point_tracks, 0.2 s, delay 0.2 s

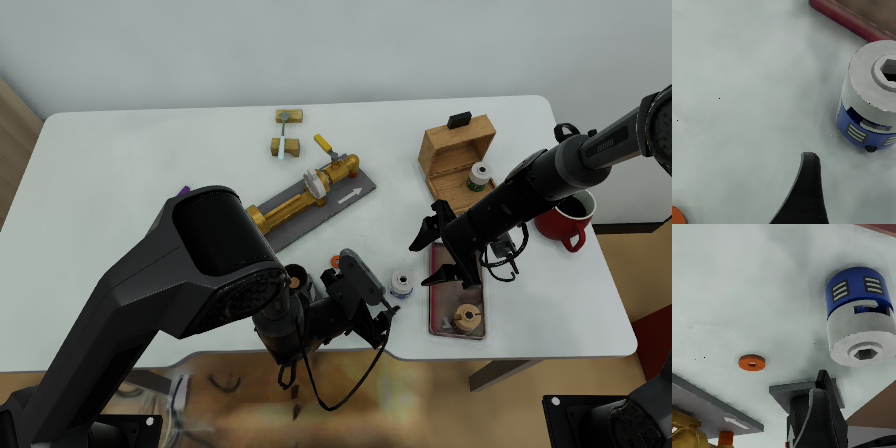R 144 64 676, -52 51 68, 22 85 -47, 57. L 74 121 709, 66 -13 74, 59 70 -41, 65. Camera 728, -3 -48 -87
0: (480.3, 226.1, 0.594)
1: (417.1, 242.9, 0.694)
2: (432.3, 285.7, 0.658)
10: (332.1, 315.5, 0.620)
11: (395.4, 314.8, 0.691)
12: (363.8, 276.4, 0.726)

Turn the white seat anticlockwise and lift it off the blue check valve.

0: (480.4, 226.2, 0.594)
1: (417.2, 242.9, 0.695)
2: (432.4, 285.9, 0.658)
10: (334.7, 314.5, 0.617)
11: (399.9, 313.1, 0.685)
12: (367.9, 273.8, 0.721)
